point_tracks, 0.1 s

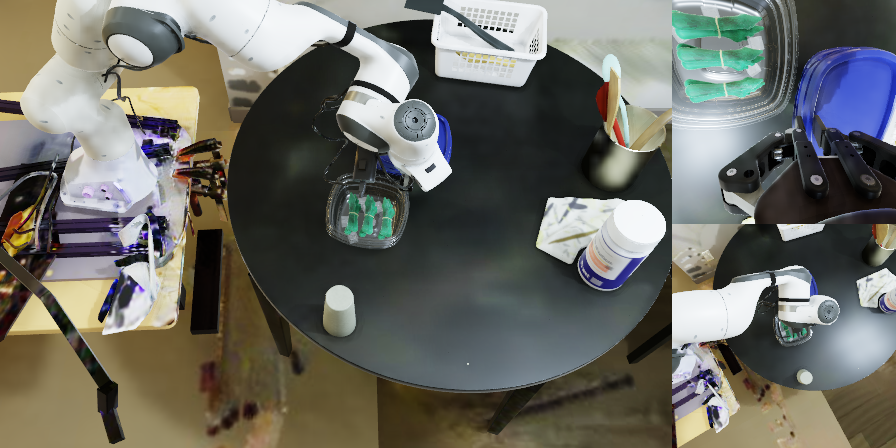R 155 -122 1361, 8 13 99, 12 -99 12, 17. Camera 1241, -1 -51 -86
0: (409.6, 154.8, 1.242)
1: (406.5, 176.1, 1.359)
2: (408.4, 159.4, 1.363)

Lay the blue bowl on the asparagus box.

0: (383.7, 174.3, 1.197)
1: (382.8, 189.8, 1.315)
2: (384.2, 180.4, 1.317)
